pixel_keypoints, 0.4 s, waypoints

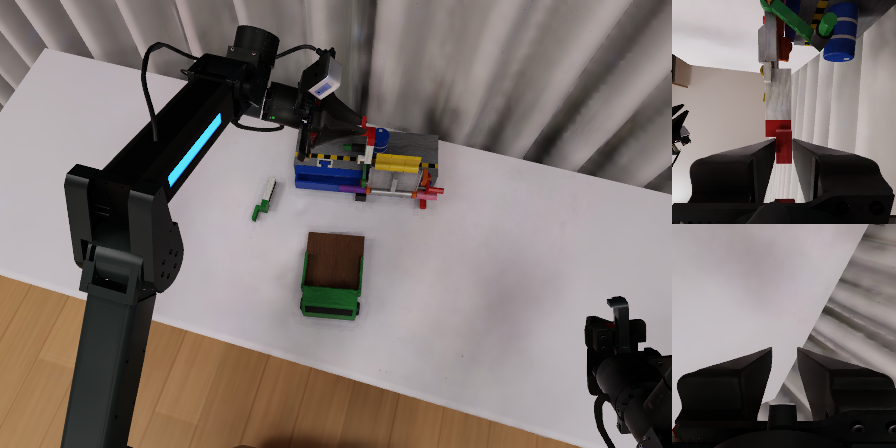R 325 134 563, 15 -32 93, -21 -93 -29, 21. L 35 -149 677, 95 21 21, 9 -88 46, 13. Camera 763, 0 -39 -92

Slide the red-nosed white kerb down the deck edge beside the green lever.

R804748493761671493760626488 L446328505523351499522367508
